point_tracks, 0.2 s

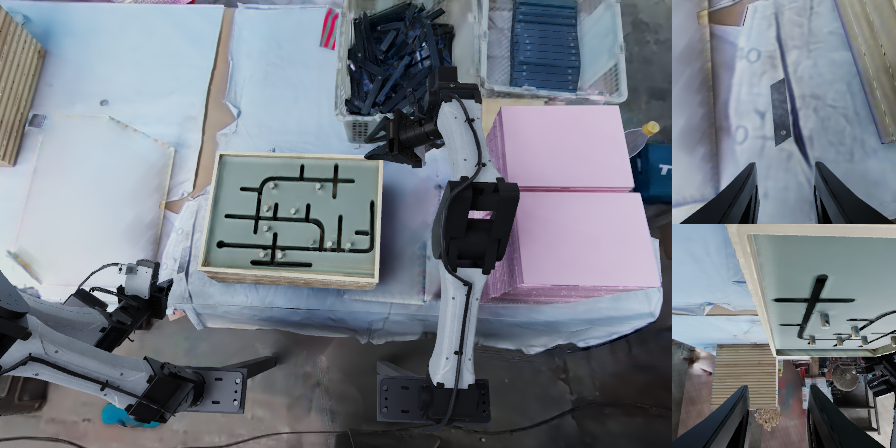R 76 -164 845, -75 15 64, -3 96 -27, 35. L -411 136 921, 14 -42 90, 98 18 -7, 34. Camera 1006, -1 -28 -96
0: (420.5, 131.1, 0.768)
1: (371.1, 136.4, 0.852)
2: (370.9, 159.7, 0.837)
10: (130.6, 313.4, 0.814)
11: (172.7, 283.8, 0.919)
12: (151.0, 279.4, 0.923)

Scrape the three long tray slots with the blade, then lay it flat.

0: (420.5, 131.1, 0.769)
1: (371.1, 136.4, 0.853)
2: (370.9, 160.0, 0.837)
10: (131.3, 313.7, 0.805)
11: (174.8, 282.9, 0.908)
12: (152.9, 277.4, 0.913)
